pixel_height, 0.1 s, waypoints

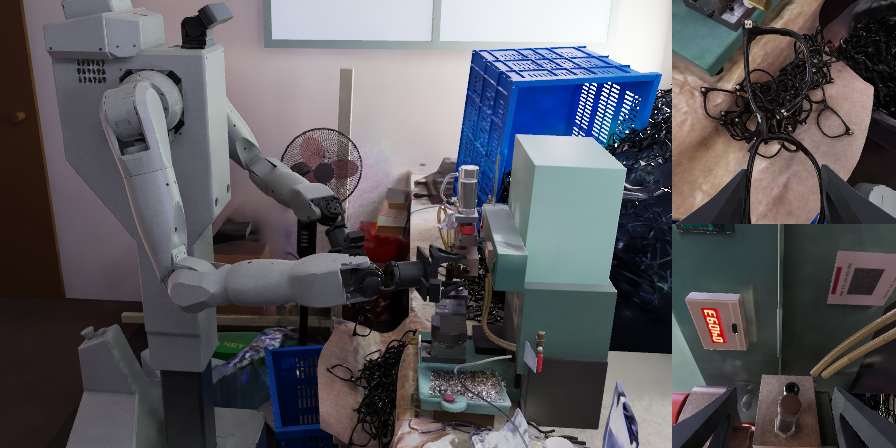R 269 618 1401, 98 0 20, 0 100 0, 59. L 49 779 1696, 32 71 -63, -89 0 -46, 46. Camera 927, 0 34 94, 100 0 0

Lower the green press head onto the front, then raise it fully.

R460270309501500501501 L361276182509486508484
